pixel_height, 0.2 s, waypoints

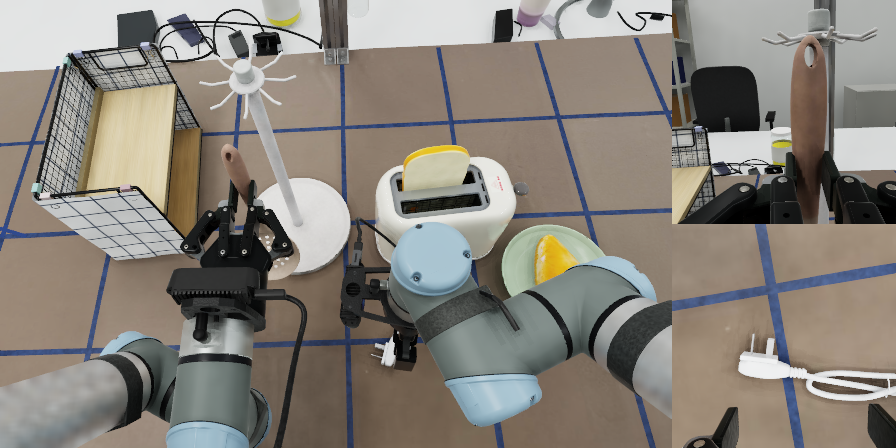R 69 716 151, 0 100 0, 14 0 99, 87. L -145 480 273, -1 0 100, 100 3 1, 21. Camera 803, -5 90 42, 100 6 0

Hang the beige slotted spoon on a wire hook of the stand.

R403326086500500500501 L245188330504497497479
